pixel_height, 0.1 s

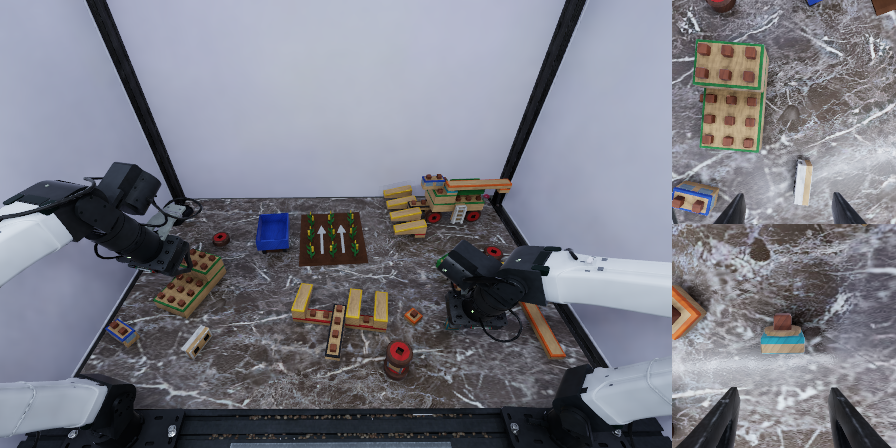R 264 587 372, 2 94 34, 100 0 -5, 50. L -328 459 419, 11 91 39, 97 0 -26, 51. Camera 660, -1 65 76, 100 1 0

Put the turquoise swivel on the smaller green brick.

R462318073500500500502 L177265201
